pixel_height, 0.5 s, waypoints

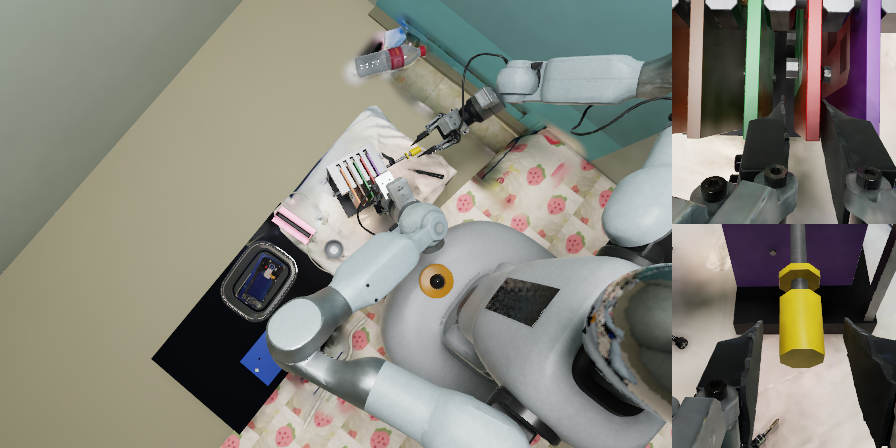R 222 1119 324, -72 57 -40, -48 0 88, 34. L 112 1129 210, -24 88 40, 87 1 49, 14. Camera 1286, 0 99 10, 100 0 0

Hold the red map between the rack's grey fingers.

R417150166500499500466 L378191157501501499486
